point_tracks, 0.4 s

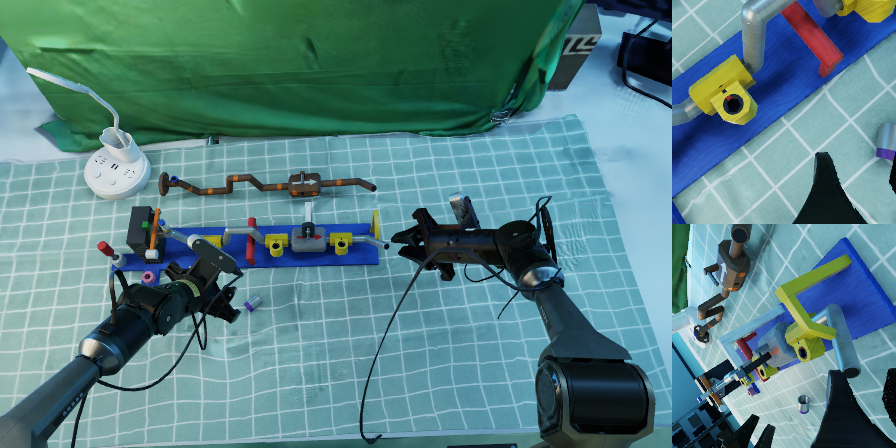R 122 37 854, -69 2 73, 44 80 40, 26. L -208 111 845, 20 -1 98, 81 56 -15, 37. Camera 902, 2 -43 -90
0: (460.4, 245.5, 0.766)
1: (397.8, 234.2, 0.844)
2: (407.5, 254.1, 0.863)
10: (187.5, 296.5, 0.727)
11: (233.5, 294.7, 0.840)
12: (209.0, 276.3, 0.849)

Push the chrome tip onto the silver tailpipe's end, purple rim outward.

0: (460.5, 245.5, 0.766)
1: (397.8, 234.0, 0.844)
2: (407.5, 254.1, 0.863)
10: (214.2, 296.2, 0.752)
11: (251.6, 314.6, 0.858)
12: (231.3, 291.4, 0.875)
